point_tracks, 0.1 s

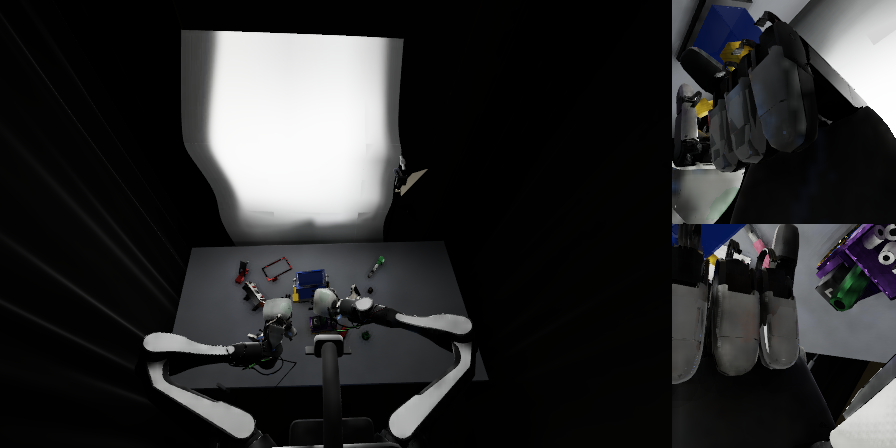R -11 314 1162, 6 54 84, 95 23 -22, 90, tips 25 135 75, 29 18 84, 25 75 10, 40 75 -2, 55 74 -17. L -164 357 1096, 65 34 68, -21 -78 59, 36, tips 34 -105 71, 35 -42 73, 16 -73 11, 30 -72 -4, 44 -72 -18. Camera 1192, 3 -62 -79
0: (330.7, 295.2, 1.061)
1: (319.7, 301.7, 1.174)
2: (346.7, 310.0, 1.150)
3: (0.025, 0.135, 0.075)
4: (0.029, 0.018, 0.084)
5: (0.025, 0.075, 0.010)
6: (0.040, 0.075, -0.002)
7: (0.055, 0.074, -0.017)
10: (263.9, 318.3, 1.014)
11: (289.8, 315.1, 1.112)
12: (291.6, 330.2, 1.079)
13: (0.034, -0.105, 0.071)
14: (0.035, -0.042, 0.073)
15: (0.016, -0.073, 0.011)
16: (0.030, -0.072, -0.004)
17: (0.044, -0.072, -0.018)

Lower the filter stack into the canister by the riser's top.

0: (330.1, 296.4, 1.069)
1: (317.3, 302.9, 1.180)
2: (346.5, 307.4, 1.166)
3: (0.025, 0.134, 0.075)
4: (0.030, 0.018, 0.084)
10: (263.9, 318.3, 1.014)
11: (289.7, 314.3, 1.114)
12: (291.8, 331.0, 1.077)
14: (0.035, -0.043, 0.073)
